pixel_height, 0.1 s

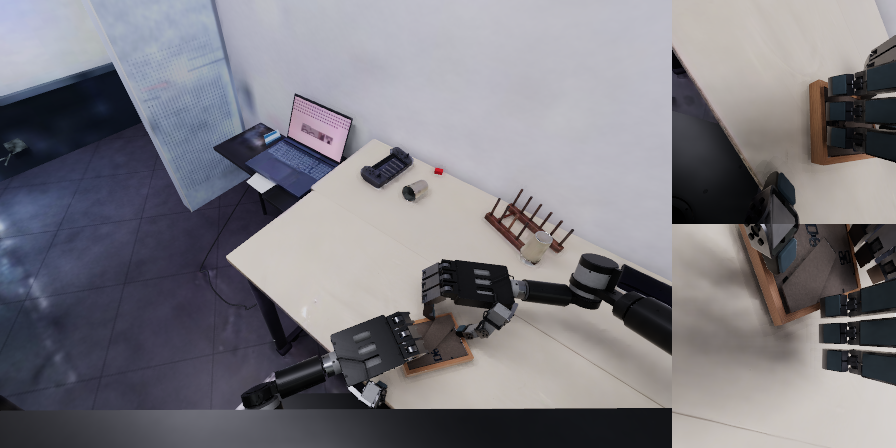R 285 764 341, -4 100 -8, 69 -3 -72, 58, tips -111 -59 135, -119 -124 137, -95 -144 137, -72 -164 129. L 126 772 226, 8 99 9, 52 -12 84, 70, tips -112 56 137, -126 135 137, -103 156 138, -78 174 130. Base. Camera 812, 0 76 66, 100 -1 0

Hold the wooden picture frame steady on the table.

R448322046500500500499t500500500i499499500m500499500r500500500 L389371037499500500499t501500500i500500499m500500500 B500500500
